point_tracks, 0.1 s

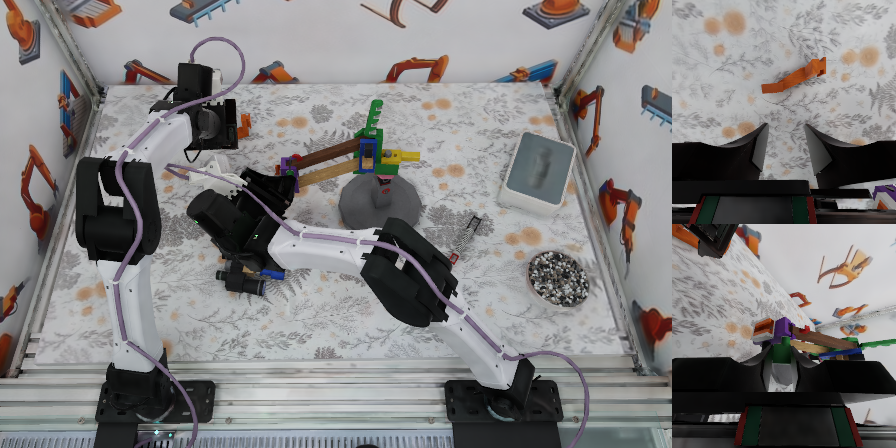R -100 -80 975, 20 -75 63, 61 -41 -68, 27. L -256 -176 1109, 2 -14 99, 100 -4 -2, 57. Camera 948, 1 -50 -87
0: (265.4, 229.7, 0.899)
1: (277.1, 188.0, 0.991)
2: (290.5, 176.5, 0.959)
10: (203.4, 141.7, 0.991)
11: (236.1, 142.2, 1.109)
12: (200.9, 143.8, 1.110)

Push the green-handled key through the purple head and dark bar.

0: (262.1, 234.4, 0.904)
1: (281.1, 187.8, 0.982)
2: (284.2, 182.2, 0.966)
10: (201.0, 134.6, 0.994)
11: (229.1, 129.4, 1.112)
12: (193.3, 132.2, 1.108)
